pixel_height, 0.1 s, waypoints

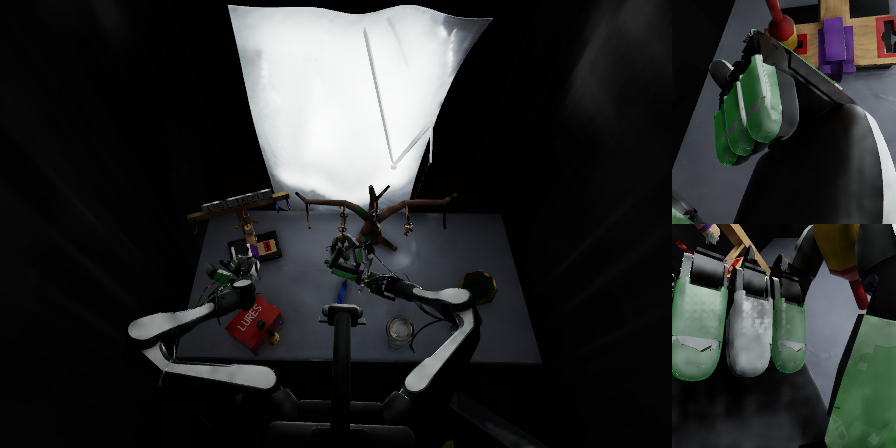R 19 1123 688, -12 17 98, 99 -7 13, 23, tips 39 96 67, 42 47 73, 23 75 5, 37 73 -8, 46 76 -27. L -389 1095 578, -96 19 21, 28 76 58, 60, tips 18 -114 84, 20 -28 87, 17 -74 18, 35 -74 8, 51 -73 -3. Camera 1291, 0 83 56, 100 0 0

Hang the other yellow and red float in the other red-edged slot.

R341244184499500500477 L216264196500500500497t500500500i500501500
